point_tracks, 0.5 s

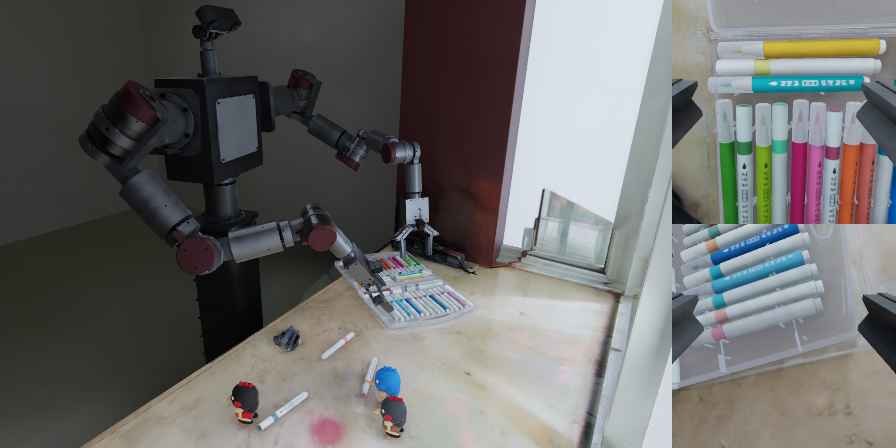R 142 204 1238, 55 64 54, 14 57 -81, 82. L 265 112 1495, 6 98 17, -95 11 -29, 83. Camera 687, 0 -94 -34
0: (364.9, 273.3, 1.174)
1: (383.5, 285.9, 1.280)
2: (392.1, 312.1, 1.197)
10: (415.0, 222.1, 1.474)
11: (402.1, 259.9, 1.480)
12: (429.9, 255.7, 1.510)

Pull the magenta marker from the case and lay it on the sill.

0: (365.9, 260.6, 1.327)
1: (382.9, 272.7, 1.433)
2: (397.7, 289.1, 1.345)
10: (414.1, 223.0, 1.476)
11: (401.2, 260.7, 1.483)
12: (428.9, 256.5, 1.513)
